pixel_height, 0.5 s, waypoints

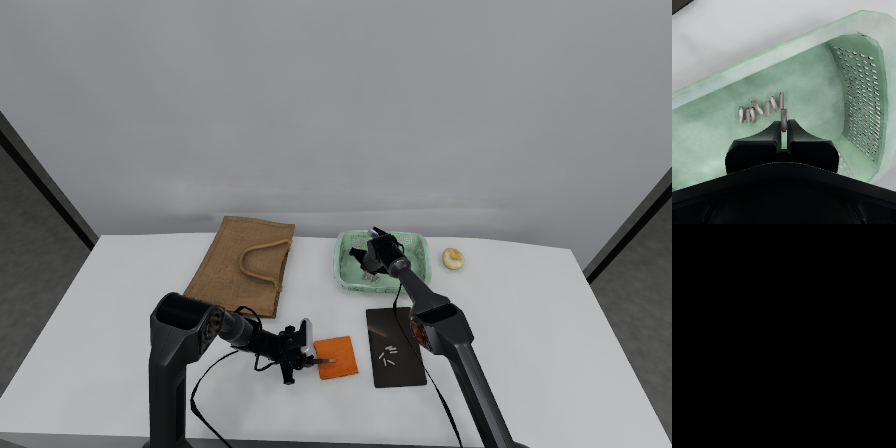R 82 922 651, -12 93 34, -88 -26 40, 4. L -91 951 374, 60 79 6, -7 -2 100, 13. Camera 989, -1 74 67, 100 2 0

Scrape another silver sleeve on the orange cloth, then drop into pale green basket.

R370269055501498499496 L308361039501500499487
